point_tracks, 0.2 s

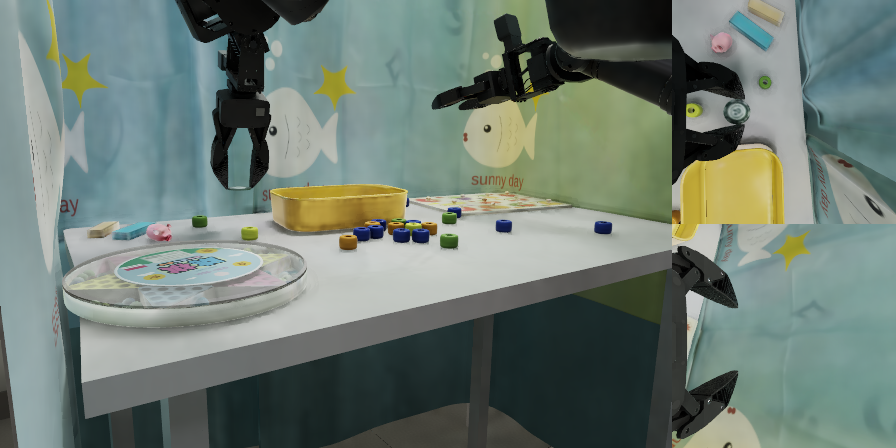R 247 -264 1226, -61 15 78, 77 -12 63, 92. L -173 -73 954, -13 86 49, 93 -6 35, 39. Camera 194, 0 -98 -19
0: (487.1, 90.8, 1.133)
1: (427.4, 108.3, 1.191)
2: (458.9, 109.2, 1.262)
10: (241.9, 118.8, 0.895)
11: (255.1, 182.6, 0.965)
12: (222.2, 183.7, 0.944)

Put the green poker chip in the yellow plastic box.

10: (264.1, 117.2, 0.907)
11: (274.5, 179.9, 0.977)
12: (246.2, 181.2, 0.958)
